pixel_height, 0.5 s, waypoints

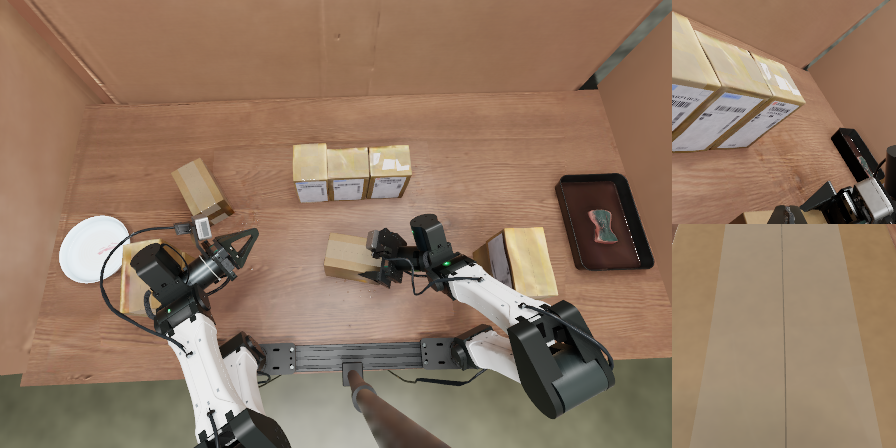R 63 824 193, -83 54 15, 21 6 98, 79. L -177 669 207, 73 9 68, 52 -72 -46, 0. Camera 908, -1 95 32, 100 1 0

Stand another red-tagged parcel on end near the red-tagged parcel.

R364251104506500503488 L252234239500500500500
